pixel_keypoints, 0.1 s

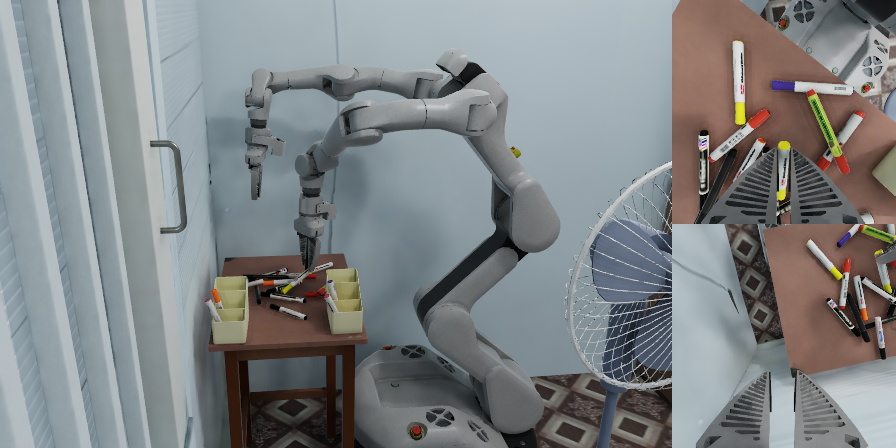R -281 -103 2156, -8 95 29, -10 29 -95, 32. L -86 135 1958, -5 95 32, 66 27 -70, 14. Camera 870, 0 -94 -34

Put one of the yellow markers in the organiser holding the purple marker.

R422406500422454500419459500 L477502497478557501474554496
